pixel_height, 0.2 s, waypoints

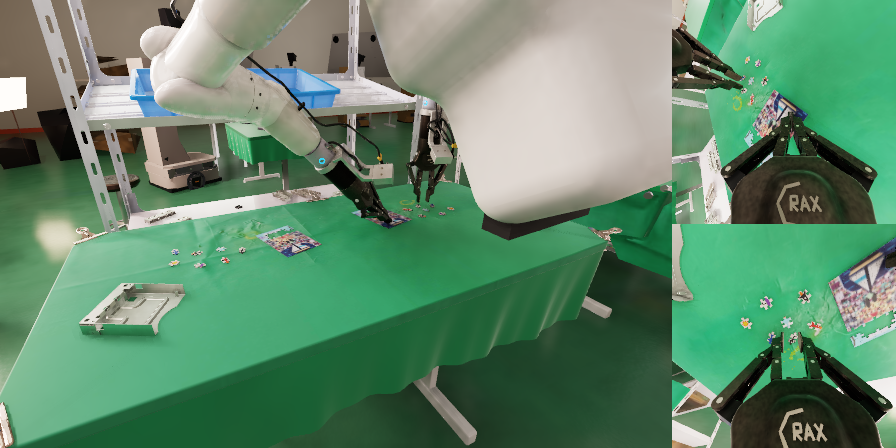R 265 347 988, 0 100 0, -99 0 -13, 25. L 141 366 862, 63 71 31, -14 50 -85, 0. Camera 381, 0 40 92, 100 0 0

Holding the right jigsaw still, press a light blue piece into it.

R424200028500482500501 L387220016
